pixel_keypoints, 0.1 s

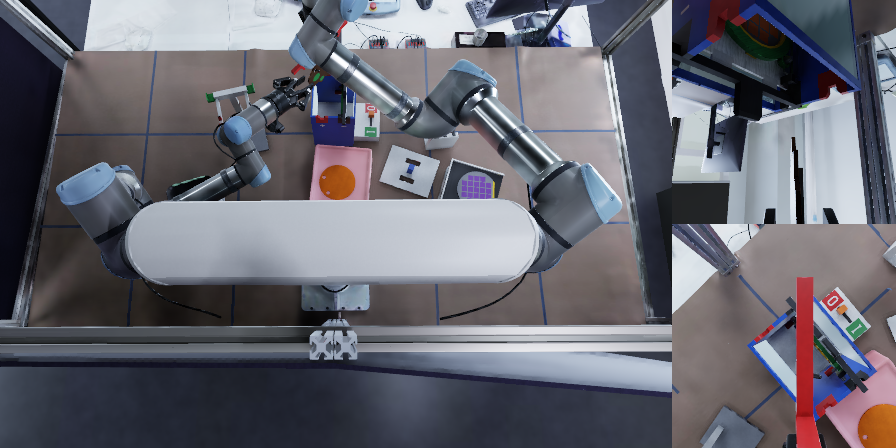R -49 -543 1215, 1 22 98, 74 65 -16, 14. L -96 -459 1332, 64 -62 46, -74 -65 16, 34. Camera 1607, -1 -21 -98

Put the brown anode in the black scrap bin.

R481185500481226499486232501 L446316501465280501479298500
